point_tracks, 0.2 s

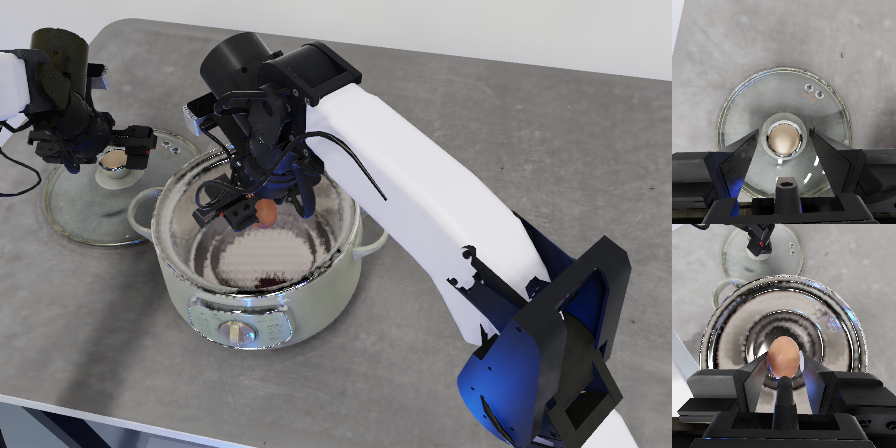R -90 -21 639, -27 33 90, 76 -50 41, 42. L -316 -90 809, 4 24 97, 100 7 -6, 70. Camera 629, 0 -63 -78
0: (275.2, 159.8, 0.531)
1: (234.6, 219.2, 0.626)
2: (279.1, 192.8, 0.652)
10: (75.7, 127.3, 0.692)
11: (147.2, 163.3, 0.806)
12: (86.5, 159.2, 0.811)

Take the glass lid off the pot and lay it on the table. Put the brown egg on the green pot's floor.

0: (265.5, 171.7, 0.567)
1: (233.5, 223.4, 0.666)
2: (268.7, 202.4, 0.687)
10: (75.8, 127.4, 0.692)
11: (147.2, 163.3, 0.806)
12: (86.5, 159.2, 0.811)
